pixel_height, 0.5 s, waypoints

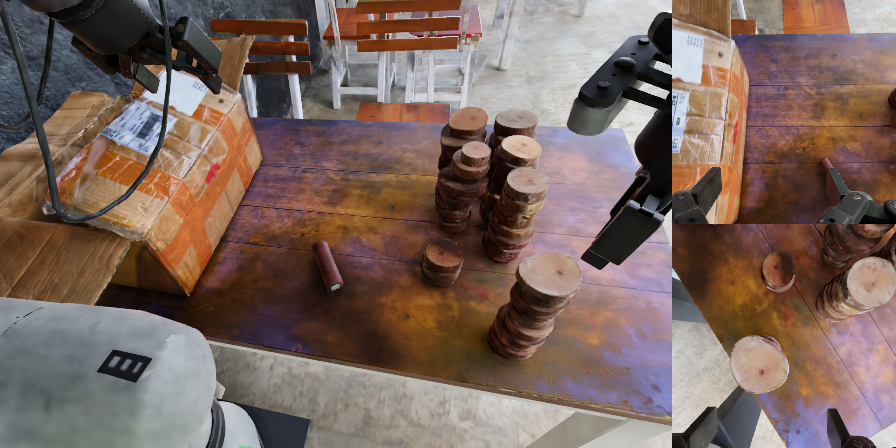R 260 350 255, -5 100 9, 70 -3 71, 88. L -219 231 449, 12 88 45, 98 -2 -22, 88. Camera 617, -8 76 65, 99 11 0

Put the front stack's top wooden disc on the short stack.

R562260226493427490495
